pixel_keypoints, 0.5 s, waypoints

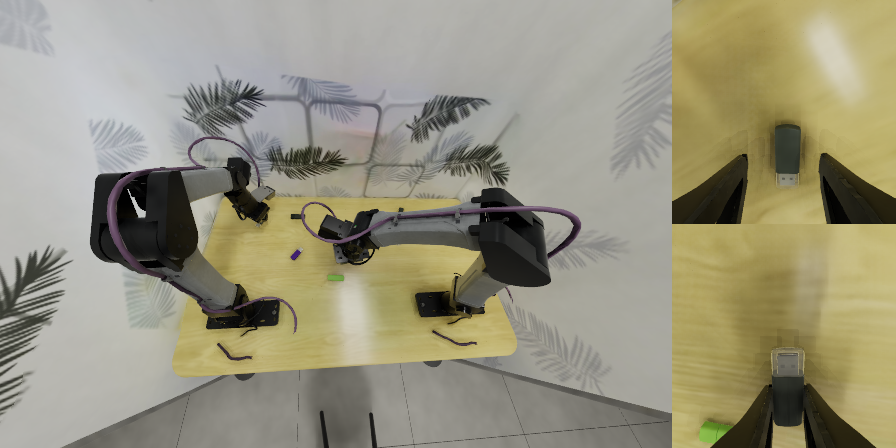R 38 110 643, -9 38 92, 98 -14 15, 18. L -287 -31 707, 1 35 94, 87 46 -18, 45. Camera 645, 3 -48 -88

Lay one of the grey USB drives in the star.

R516536520508551518515550514 L413471529431500520420490520
